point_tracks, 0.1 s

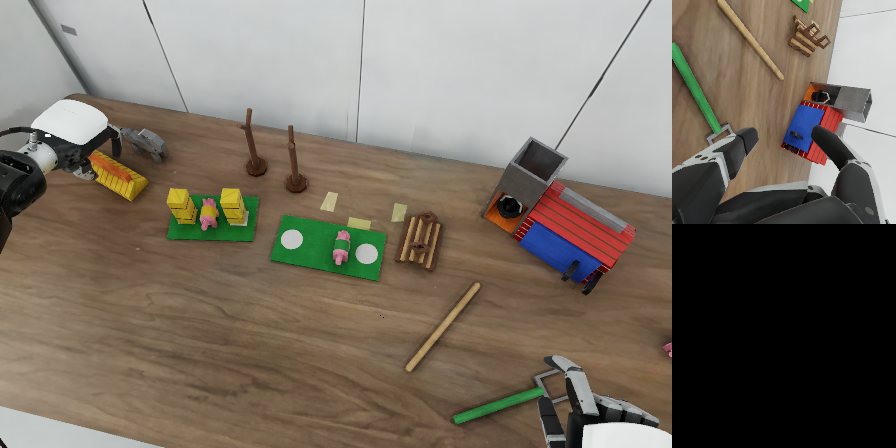R 248 187 572, -3 -36 93, 0 -93 -36, 45, tips -10 122 180, -8 188 174, -12 129 110, -34 125 105, -51 127 109. L -413 -109 877, 1 48 88, 51 -75 41, 43, tips 55 124 171, 50 188 164, 41 132 105, 62 129 97, 78 128 96. Camera 764, 0 -48 -88
0: (603.1, 469.3, 0.459)
1: (544.0, 406.9, 0.583)
2: (552.6, 361.2, 0.560)
3: (-0.010, 0.122, 0.180)
4: (-0.008, 0.188, 0.174)
5: (-0.012, 0.129, 0.110)
6: (-0.034, 0.125, 0.105)
7: (-0.051, 0.127, 0.109)
10: (73.1, 118.3, 0.772)
11: (117.4, 151.3, 0.890)
12: (92.7, 175.9, 0.864)
13: (0.055, 0.124, 0.171)
14: (0.050, 0.188, 0.164)
15: (0.041, 0.132, 0.105)
16: (0.062, 0.129, 0.097)
17: (0.078, 0.128, 0.096)

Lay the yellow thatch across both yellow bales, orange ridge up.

0: (603.1, 469.3, 0.460)
1: (543.8, 408.5, 0.584)
2: (553.0, 359.5, 0.559)
3: (-0.010, 0.123, 0.180)
10: (74.2, 119.6, 0.776)
11: (112.7, 157.2, 0.889)
12: (98.3, 171.4, 0.874)
13: (0.053, 0.132, 0.170)
14: (0.048, 0.180, 0.163)
